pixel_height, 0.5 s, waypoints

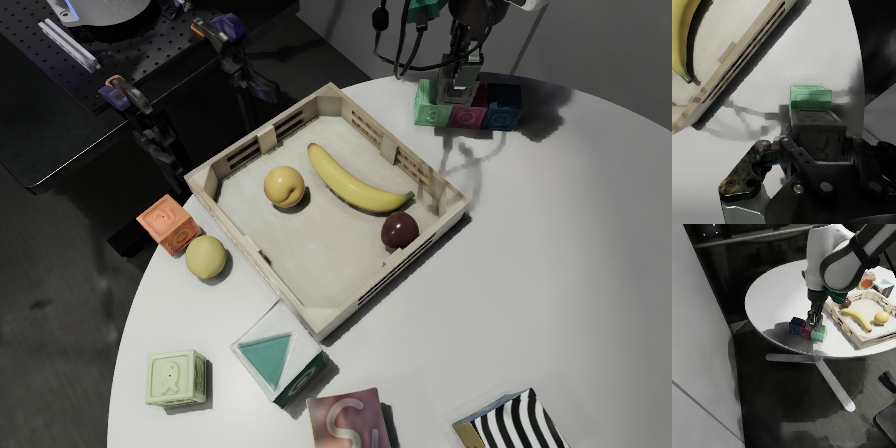R 183 486 502, -1 100 -1, 8 1 100, 54. Camera 571, 0 89 46, 100 0 0

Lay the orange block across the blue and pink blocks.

R454080080501500500516
